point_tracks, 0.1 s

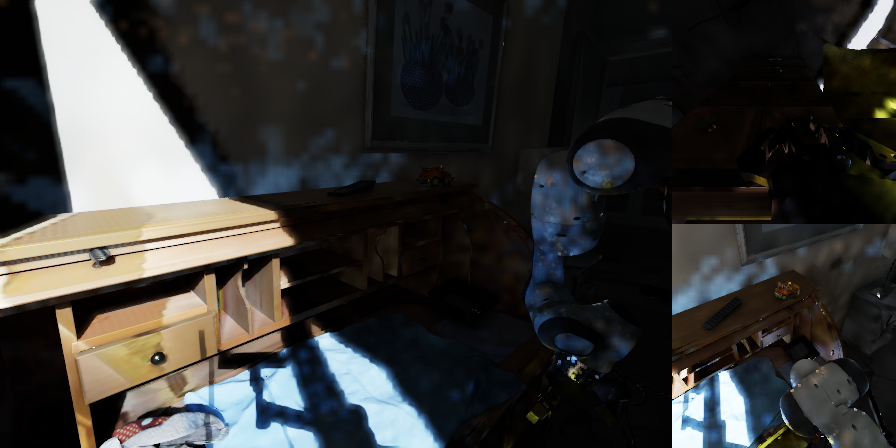R 496 467 809, -23 85 48, -76 16 -63, 41. Camera 722, -1 -98 -22
0: (563.1, 382.7, 0.751)
1: (540.4, 406.1, 0.828)
2: (531.3, 419.0, 0.790)

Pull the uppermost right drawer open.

0: (562.9, 383.3, 0.750)
1: (540.8, 407.3, 0.826)
2: (531.3, 420.1, 0.787)
